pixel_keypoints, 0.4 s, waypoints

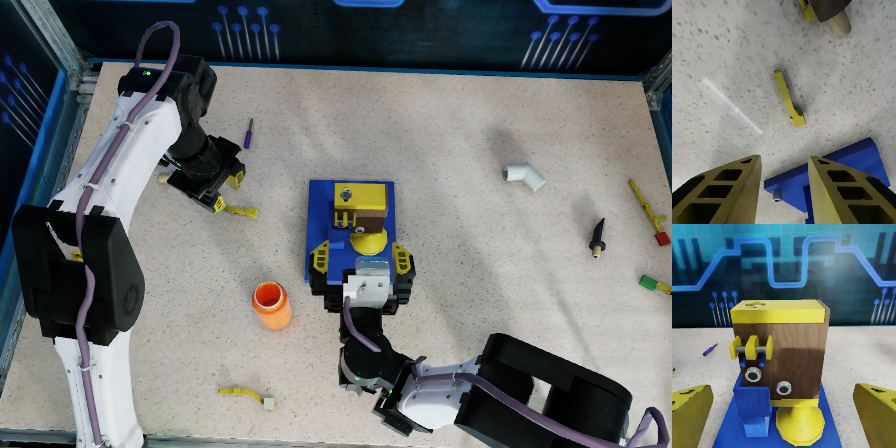R 36 37 750, 2 -91 43, 100 2 1, 91. L -177 -48 836, 19 45 87, 55 -79 29, 29. Camera 826, 1 -43 -90

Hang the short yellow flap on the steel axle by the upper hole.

R525661500484537500564539500 L355384515382429519372464515
